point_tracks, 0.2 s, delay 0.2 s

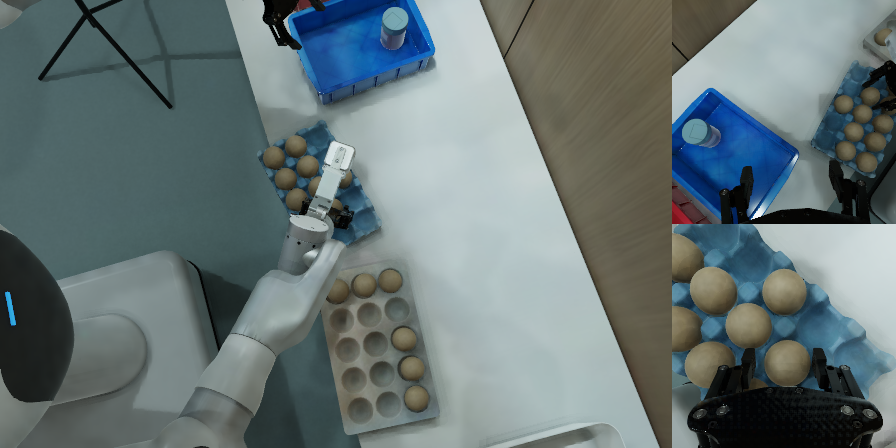R -11 -30 1217, 15 -26 95, 96 29 -7, 49. L -51 -324 1072, 57 47 67, -48 86 -20, 71. Camera 1230, 0 -23 -97
0: (318.3, 224.9, 1.103)
1: (311.9, 202.1, 1.219)
2: (348.0, 212.9, 1.215)
10: (256.4, -31.3, 0.991)
11: (290.8, 45.9, 1.063)
12: (318.3, 0.9, 1.081)

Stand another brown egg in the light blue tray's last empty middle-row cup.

0: (319.0, 223.3, 1.081)
1: (312.4, 200.2, 1.198)
2: (349.3, 211.3, 1.193)
10: (256.3, -31.3, 0.991)
11: (290.7, 45.8, 1.063)
12: (318.2, 0.8, 1.081)
